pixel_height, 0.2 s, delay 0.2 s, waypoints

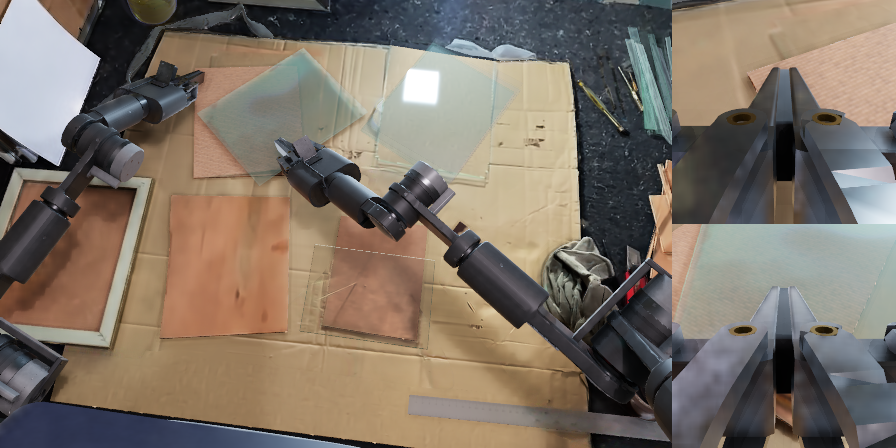R -93 933 605, -48 53 70, 82 -1 57, 0. L -261 948 767, 32 57 76, 92 0 -39, 0. Camera 975, 0 90 44, 100 0 0

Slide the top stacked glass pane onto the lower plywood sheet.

R284152026499500500500 L197079027500500499500
